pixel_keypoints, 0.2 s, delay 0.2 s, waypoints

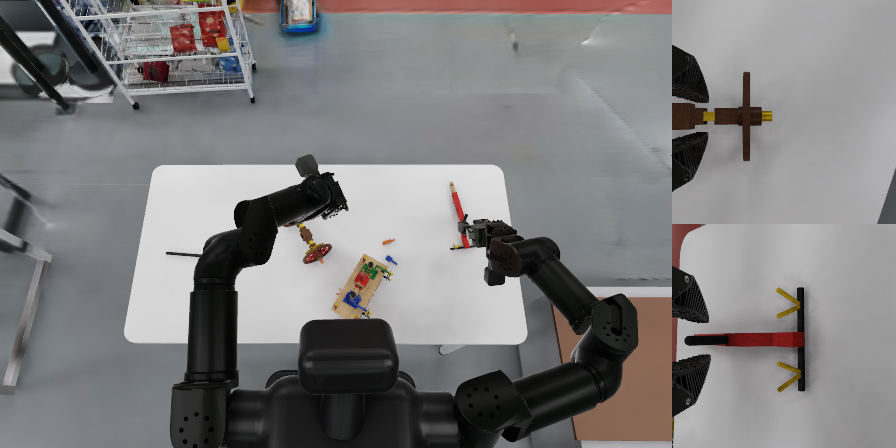R 406 -4 1361, -7 -24 97, -99 11 -4, 29. L -95 -14 1349, -33 26 91, 84 -35 41, 27. Camera 1346, -1 -37 -93

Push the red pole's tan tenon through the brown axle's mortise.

R642510526634494524621496524 L480476500476488501461498498
